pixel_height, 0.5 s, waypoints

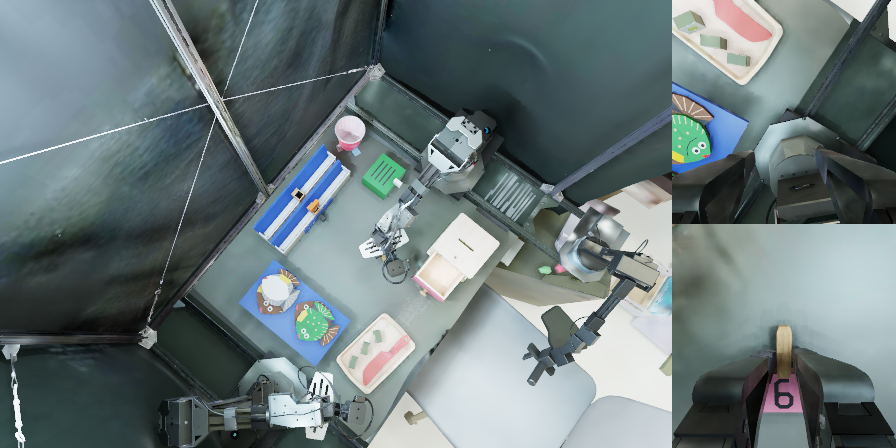R 139 1495 245, 5 98 -17, -94 -2 -35, 12. L -55 1277 -172, 0 100 -1, -14 -1 -99, 52. Camera 1511, -1 97 22, 100 1 0

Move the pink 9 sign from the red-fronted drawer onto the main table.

R382253010500500500488 L318398234500500500501
